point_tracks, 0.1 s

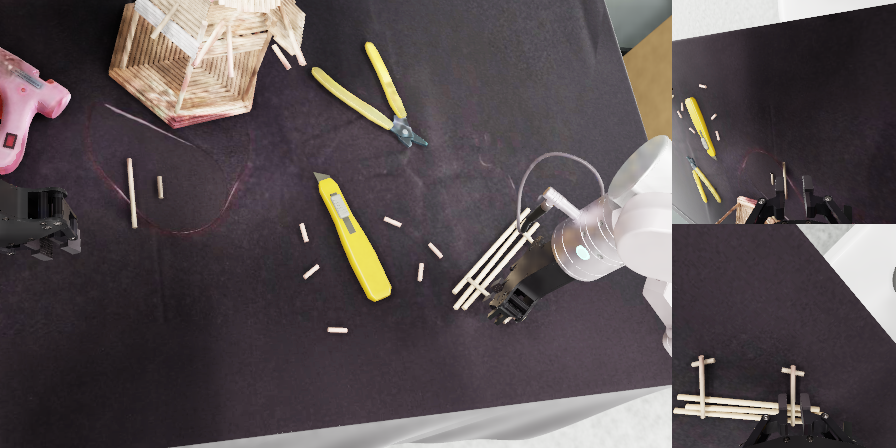R 166 71 816, -32 36 87, -53 70 -48, 13. L -218 13 624, 27 29 92, -95 21 21, 17. Camera 709, 32 -36 -87
0: (570.0, 255.6, 0.711)
1: (508.1, 282.5, 0.824)
2: (494.2, 306.5, 0.808)
10: (-58.3, 189.6, 0.514)
11: (31.8, 246.5, 0.628)
12: (74.6, 236.3, 0.620)

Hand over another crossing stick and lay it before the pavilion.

0: (564.9, 260.6, 0.720)
1: (504.9, 286.9, 0.833)
2: (491.1, 310.8, 0.817)
10: (-58.2, 189.4, 0.514)
11: (31.6, 246.5, 0.628)
12: (75.2, 236.2, 0.620)
